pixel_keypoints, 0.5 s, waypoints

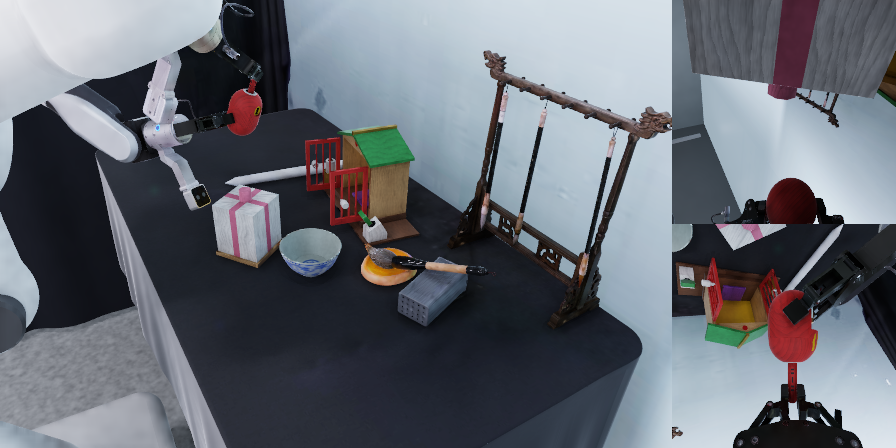R -139 -253 911, 35 14 93, -74 -57 36, 9. L -175 -190 967, 86 -8 -50, 45 -33 83, 56. Camera 621, 0 -84 -54

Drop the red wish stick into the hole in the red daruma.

R375242510418293511409285507 L353357500414336495391345504
